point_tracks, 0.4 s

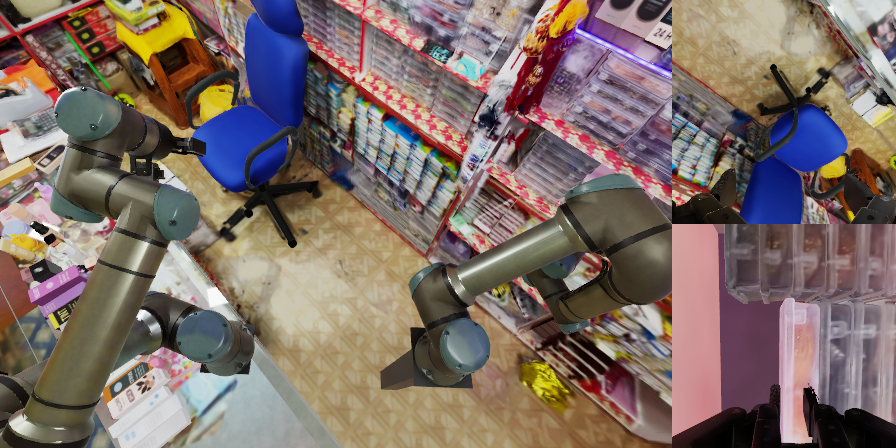R 818 -62 1063, 73 -57 39, -5 51 86, 21. L -357 -168 808, 0 -4 100, -100 -4 0, 88. Camera 1063, 1 -46 -89
0: (586.9, 226.3, 1.017)
1: (609.5, 199.9, 1.045)
2: (599.9, 207.5, 1.081)
10: (154.6, 140.8, 0.688)
11: (158.5, 150.3, 0.808)
12: (204.9, 152.2, 0.808)

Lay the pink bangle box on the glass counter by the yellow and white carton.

0: (591.4, 220.2, 1.027)
1: (611.1, 196.3, 1.065)
2: (606.3, 200.1, 1.082)
